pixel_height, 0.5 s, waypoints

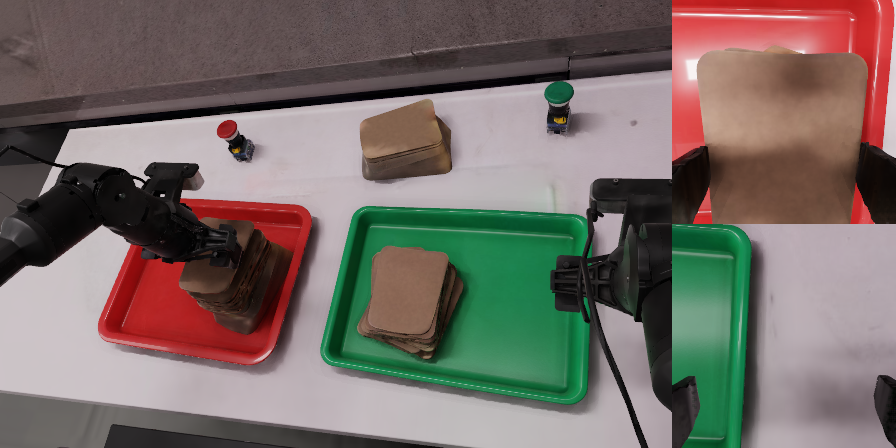R 124 586 232, 7 93 35, 98 0 -19, 99. L -383 602 357, 4 99 15, 97 0 -24, 84. Camera 716, -27 82 51, 95 31 0

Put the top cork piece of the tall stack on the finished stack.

R638286130500500500501 L329266118501503500493
